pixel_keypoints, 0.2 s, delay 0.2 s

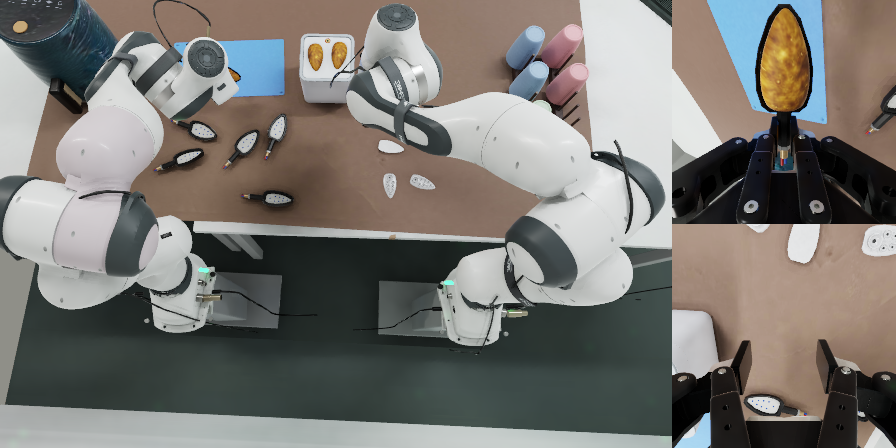R 75 -278 1088, -9 25 97, 4 97 -24, 54. L -351 -402 1133, -31 -26 91, -17 96 22, 14. Camera 1145, 0 -24 -97

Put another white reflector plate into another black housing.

R538296500529313501530357499 L328259555346281555346269560
